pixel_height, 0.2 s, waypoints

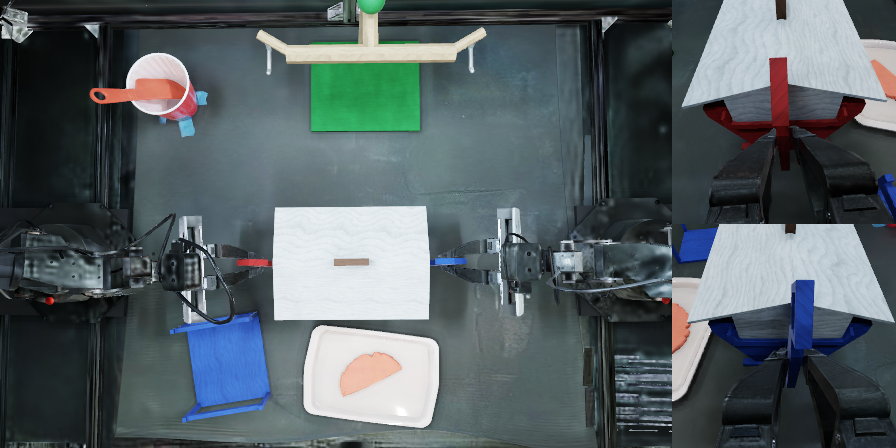R 147 783 -6, -91 42 -2, -2 0 100, 8. L -139 782 -9, 91 41 5, 6 -1 -100, 8. Camera 900, -2 100 7, 100 2 0

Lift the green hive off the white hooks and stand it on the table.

R447270097500498497492 L254273095503505504492
